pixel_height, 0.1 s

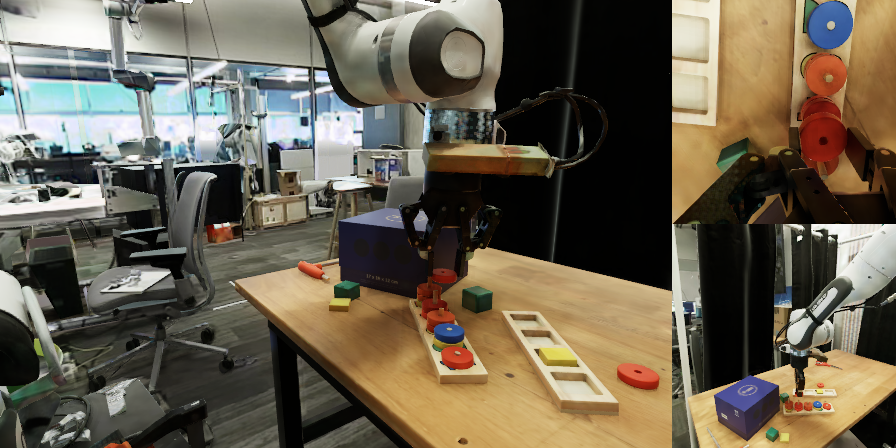R 148 181 544, -6 100 1, -100 -6 0, 35. Camera 269, -1 20 98, 100 3 0

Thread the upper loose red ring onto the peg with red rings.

R436271082498502498465
